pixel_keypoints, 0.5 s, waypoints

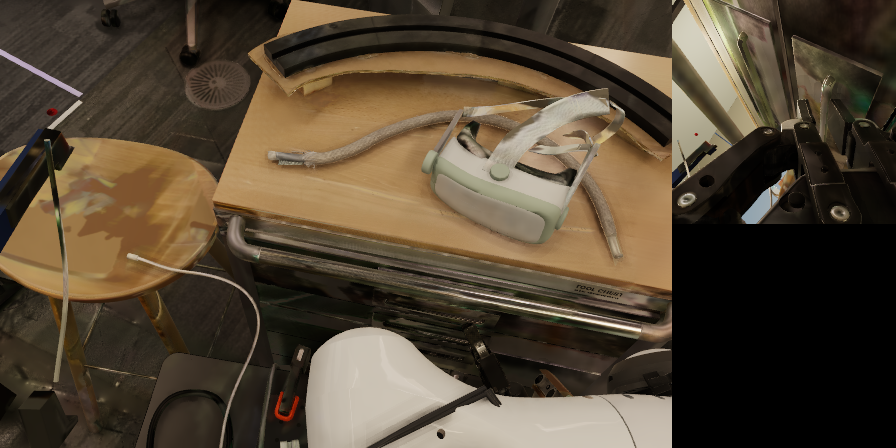R 215 173 1039, -45 -89 -13, -2 -13 99, 18. Camera 794, 0 -52 -85

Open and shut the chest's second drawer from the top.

R665753501638661502633652502
